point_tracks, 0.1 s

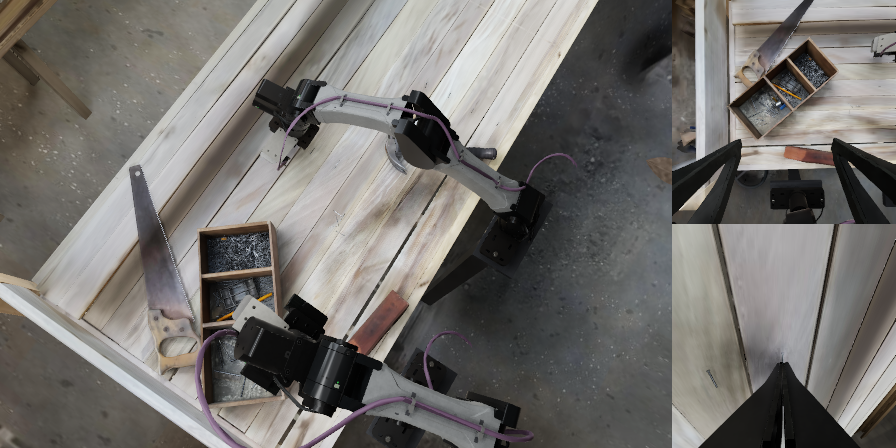R -113 -214 1254, -22 11 97, -82 -55 -12, 0. L -101 183 837, -39 -2 92, 55 -80 22, 90. Camera 1169, 0 -27 -96
0: (296.8, 121.7, 1.137)
1: (293.1, 139.0, 1.255)
2: (286.3, 134.4, 1.253)
10: (298.1, 354.2, 0.727)
11: (293.4, 307.5, 0.849)
12: (254.6, 364.5, 0.825)

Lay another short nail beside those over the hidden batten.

0: (296.9, 123.5, 1.146)
1: (295.7, 142.1, 1.265)
2: (284.5, 134.1, 1.261)
10: (298.2, 354.2, 0.727)
11: (293.5, 307.5, 0.849)
12: (254.6, 364.5, 0.825)
